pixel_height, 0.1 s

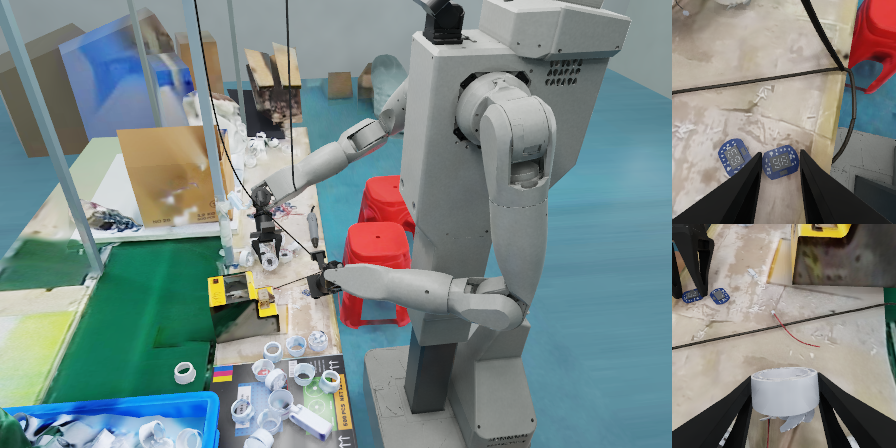R -218 968 1209, 18 66 -73, -96 -4 -27, 52. L -53 1010 1114, -24 77 59, 94 2 35, 32. Base. Camera 1024, 0 56 83, 100 0 0

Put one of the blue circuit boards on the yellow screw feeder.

R271249077502502501493 L319289014500500500493
